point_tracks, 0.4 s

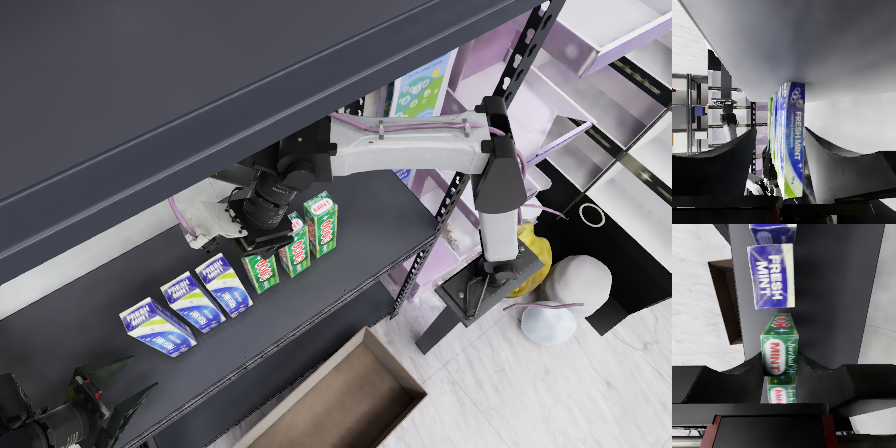R -129 38 679, -46 64 61, -57 -74 35, 38. L -331 256 673, 44 -10 89, -76 -57 32, 63. Camera 795, 0 -47 -88
0: (286.8, 198.0, 0.606)
1: (268.0, 259.9, 0.669)
2: (250.6, 233.9, 0.689)
10: (62.1, 414.6, 0.566)
11: (122.8, 360.8, 0.686)
12: (152.8, 394.8, 0.660)

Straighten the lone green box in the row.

0: (283.0, 204.2, 0.622)
1: (272.5, 271.4, 0.681)
2: (246.7, 232.9, 0.714)
10: (62.2, 414.8, 0.566)
11: (122.8, 360.7, 0.686)
12: (153.1, 395.1, 0.660)
